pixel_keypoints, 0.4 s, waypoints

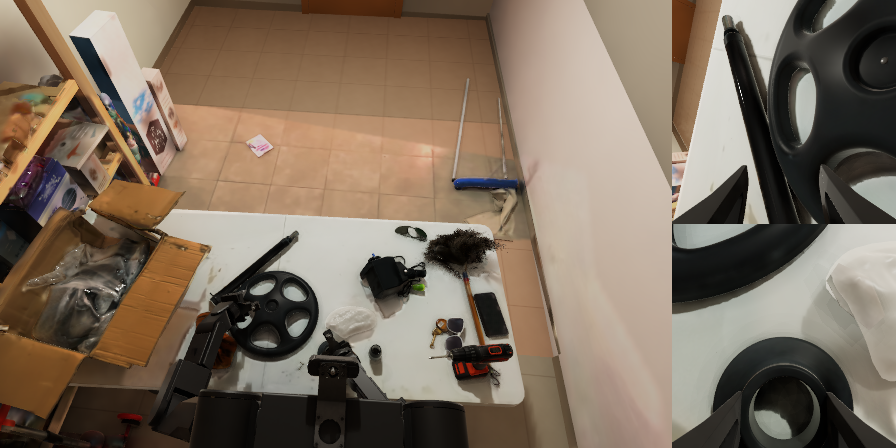R -17 450 1436, -32 4 95, 85 -43 31, 49. L -325 264 1454, 27 -27 92, 25 95 21, 43. Camera 1474, 1 -56 -83

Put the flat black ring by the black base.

R508702504493691508499685499 L388622511405620513395593517
